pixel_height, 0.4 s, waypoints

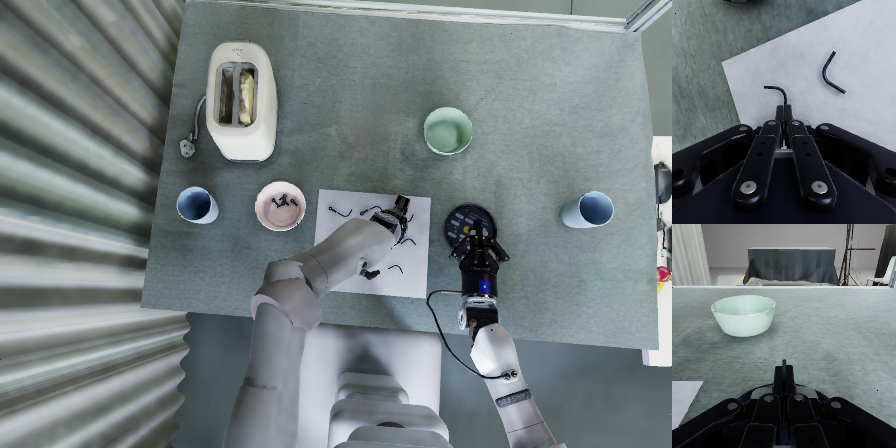R 318 989 149, 8 17 98, 100 0 -8, 4. L 148 1024 166, 31 92 26, -34 36 -87, 4. Camera 1049, 0 99 15, 100 0 0

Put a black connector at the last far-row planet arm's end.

R478225060500500500496 L399220021500499500497
